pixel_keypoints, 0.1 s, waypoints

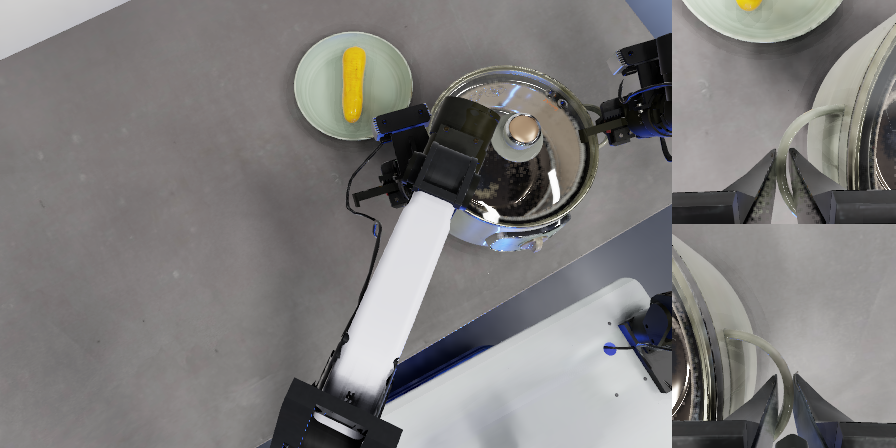R 386 -145 749, -10 -10 99, 96 -29 7, 9. L 98 -64 727, -8 -12 99, 96 -27 4, 8. Camera 809, 0 -23 -97

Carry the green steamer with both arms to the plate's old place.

R825333499757348499771342498 L590438507581427507551440504
